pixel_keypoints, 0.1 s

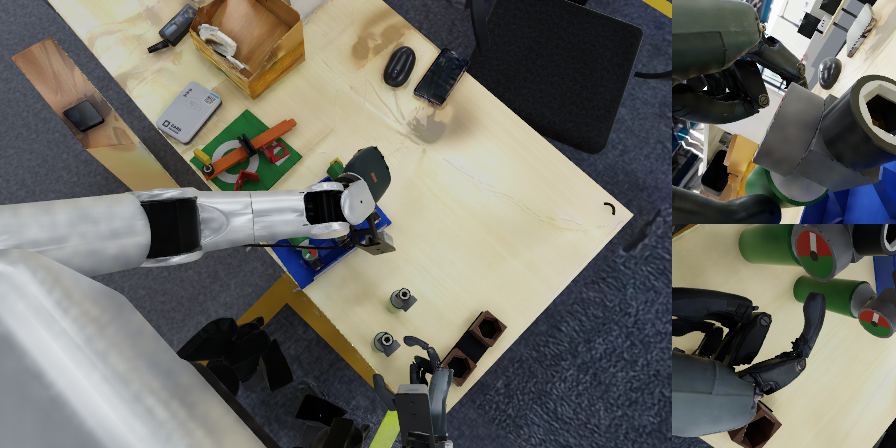R 100 226 773, -70 -53 49, 64 -76 10, 52, tips 23 91 131, 2 163 142, -23 94 76, -48 99 82, -69 120 74. L 35 -64 899, -39 -10 92, -80 53 -28, 33, tips 20 -63 79, 9 -140 139, -18 -102 65, -33 -120 76, -54 -128 64. Camera 901, 0 -30 -95

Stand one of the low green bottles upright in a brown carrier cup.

R612764518541715516569661516t500500500i500500500 L546460518513460521521452510i500500500
